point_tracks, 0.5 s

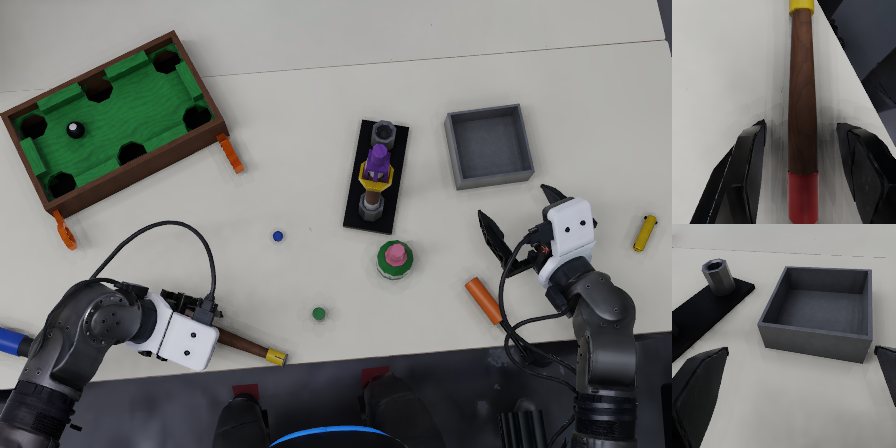R 218 -23 916, -42 -71 57, 91 -36 22, 82. L -157 131 918, 53 23 81, -34 94 -4, 41. Camera 946, 0 -26 -96
0: (575.0, 279.0, 0.848)
1: (479.5, 220.2, 0.905)
2: (551.5, 190.4, 0.927)
10: (132.7, 318.9, 0.820)
11: (198.4, 355.1, 0.917)
12: (215.9, 307.6, 0.919)

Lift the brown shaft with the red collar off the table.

10: (140.9, 320.3, 0.830)
11: (210.4, 340.4, 0.927)
12: (216.0, 325.0, 0.928)
